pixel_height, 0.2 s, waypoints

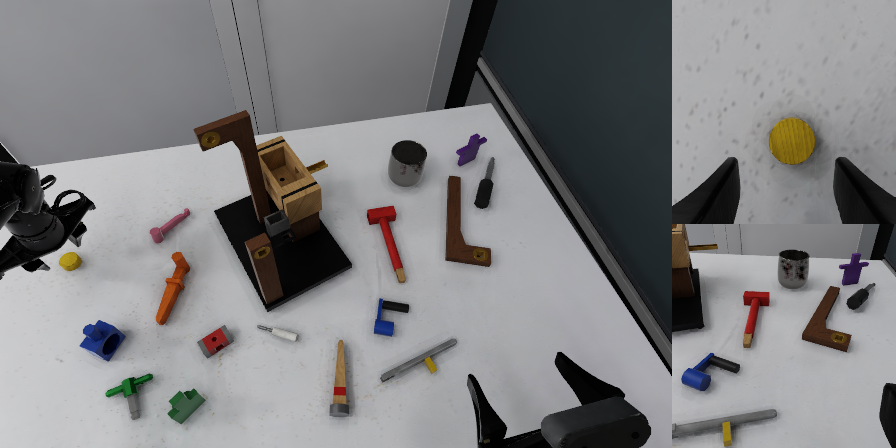R 212 486 132, -20 33 92, 97 -4 23, 104. L -467 585 362, -28 94 17, 57 2 82, 51. Camera 646, 0 81 58, 100 0 0

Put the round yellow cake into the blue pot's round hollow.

L056248061502500500499
